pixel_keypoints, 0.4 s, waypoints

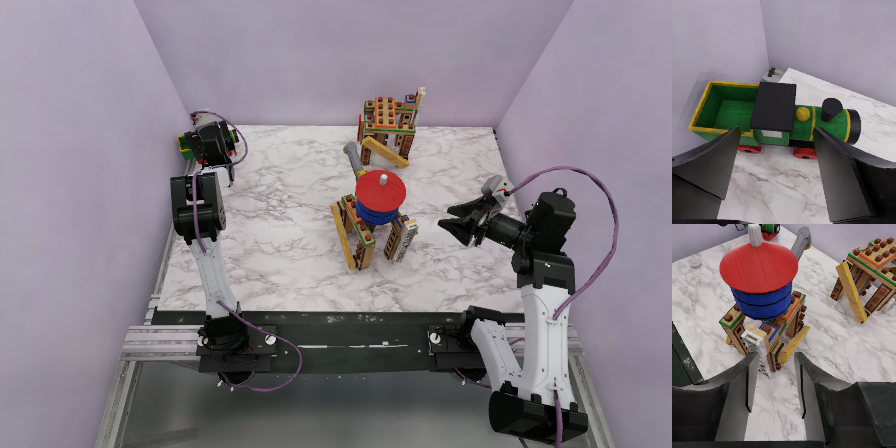R 253 -18 750, -77 -44 47, 62 -68 38, 40. L -418 -275 1099, -48 -66 58, 88 -40 27, 76. Camera 939, 2 -48 -87

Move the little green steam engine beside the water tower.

R665525501606500501617476498 L383401497388363496357379495
